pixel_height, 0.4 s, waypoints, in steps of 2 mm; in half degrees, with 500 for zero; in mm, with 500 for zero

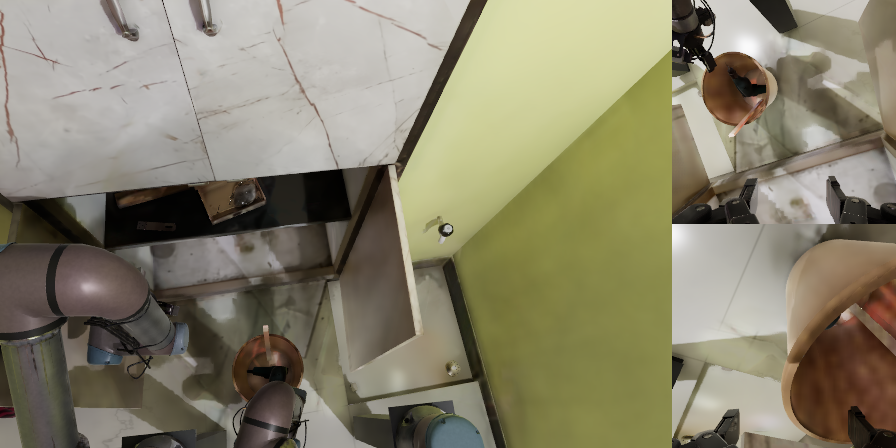R 8 1876 29, 40 80 44, -63 -12 77, 87. L -352 1417 271, 25 97 9, -95 22 21, 58. Camera 1999, 10 93 36, 99 -10 0

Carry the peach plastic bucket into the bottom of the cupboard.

R286401061 L194285234518512495501
